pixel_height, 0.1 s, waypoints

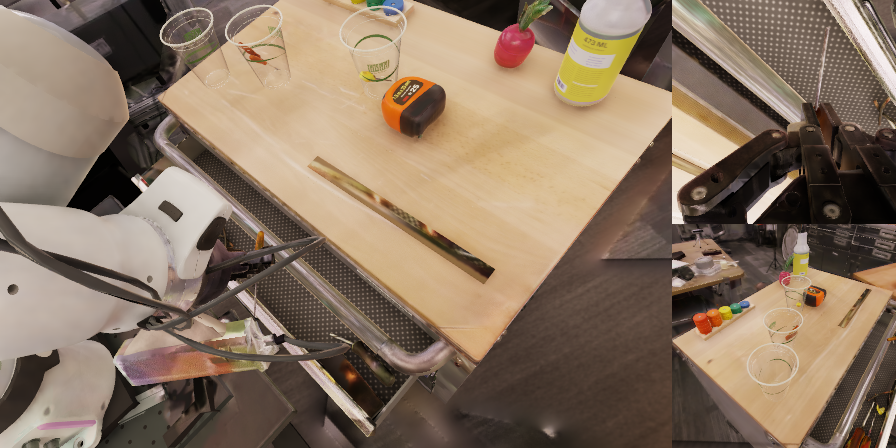R -198 432 190, 9 92 39, -99 12 -5, 9. Camera 451, -18 86 47, 98 20 0

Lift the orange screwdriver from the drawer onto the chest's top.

R251240040492538509492
